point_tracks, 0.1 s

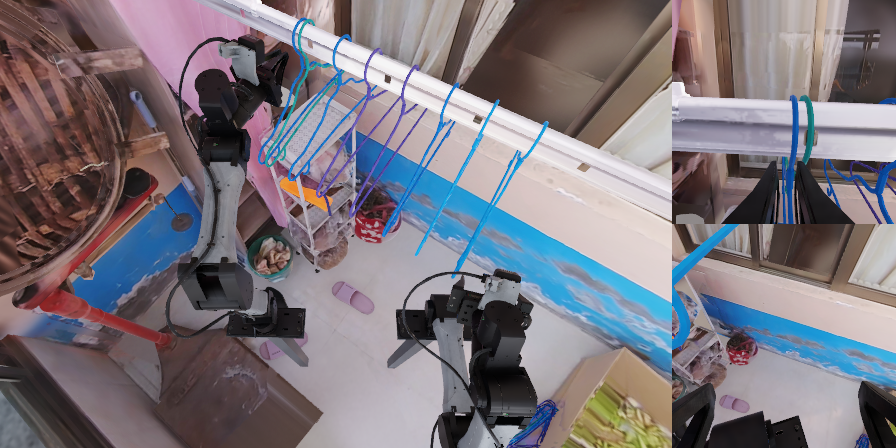R 312 131 737, 31 -53 79, 95 21 -23, 98. L -114 -338 721, 53 -81 26, 84 45 -29, 14. Camera 2034, -2 -45 -89
0: (488.4, 331.7, 0.642)
1: (457.3, 280.2, 0.750)
2: (517.2, 294.3, 0.723)
10: (244.7, 99.9, 0.690)
11: (286.5, 59.9, 0.716)
12: (273.1, 54.5, 0.726)

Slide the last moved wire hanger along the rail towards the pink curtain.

0: (488.4, 331.7, 0.642)
1: (457.3, 280.2, 0.750)
2: (517.3, 294.3, 0.723)
10: (245.9, 92.0, 0.685)
11: (289.6, 52.1, 0.707)
12: (276.6, 46.2, 0.717)
